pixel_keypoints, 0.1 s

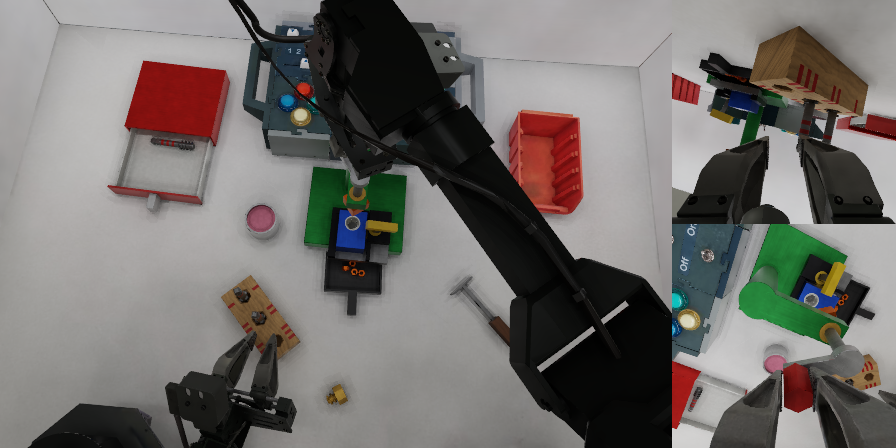R 10 -96 559, -1 30 95, 34 90 -28, 18. L -103 163 663, 26 -71 65, -96 -11 27, 25. Camera 774, 1 -29 -96

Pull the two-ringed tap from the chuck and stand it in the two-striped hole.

R514288496506365492512387502 L387797466412669483442673470
